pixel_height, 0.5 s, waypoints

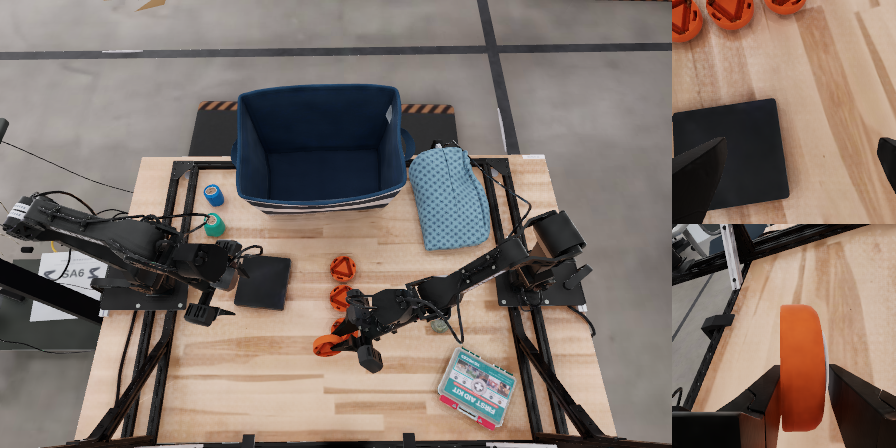R -8 916 140, -84 46 -29, -13 35 93, 24. L -220 857 232, 50 86 -14, -27 0 -96, 79. Camera 1037, -1 91 42, 100 1 0

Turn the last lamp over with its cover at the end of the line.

R350359081415556442490 L237294180500500500501
